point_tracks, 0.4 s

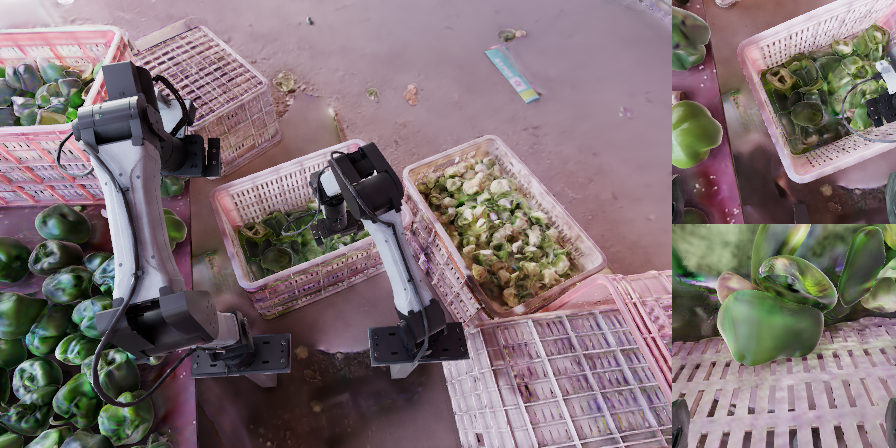R 8 50 1111, 7 60 79, 94 -31 15, 97. L -268 -108 692, -1 4 100, 100 -4 1, 98. Camera 1202, -2 -51 -86
0: (335.8, 215.8, 1.016)
1: (320.2, 247.3, 1.102)
2: (357.1, 234.7, 1.120)
10: (160.7, 150.4, 0.572)
11: (222.8, 164.5, 0.693)
12: (158.6, 166.7, 0.692)

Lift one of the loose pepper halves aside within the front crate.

0: (331.6, 222.1, 1.031)
1: (316.9, 253.2, 1.117)
2: (352.5, 238.3, 1.139)
10: (160.7, 150.4, 0.572)
11: (222.7, 164.5, 0.693)
12: (158.6, 166.7, 0.692)
